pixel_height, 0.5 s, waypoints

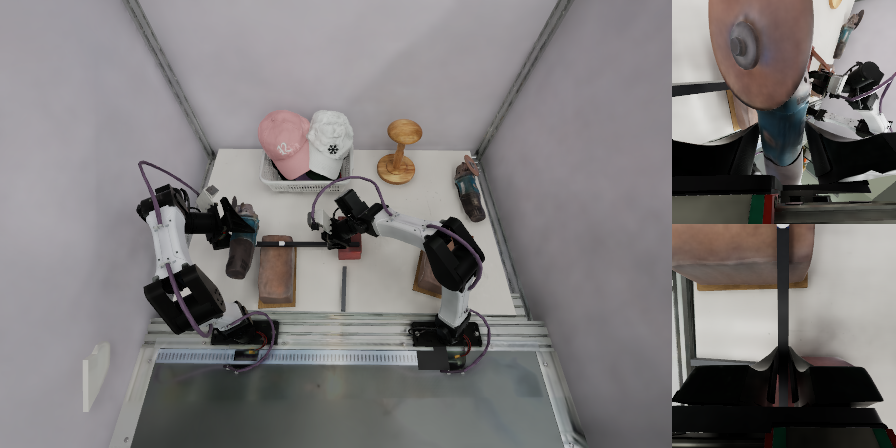R -32 887 447, -71 71 -2, -3 0 100, 14. L -274 748 410, 65 67 36, 66 -73 18, 67. Camera 964, -1 86 51, 100 1 0

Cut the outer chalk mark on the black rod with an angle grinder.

R329245078500500500486 L253247206495502487459
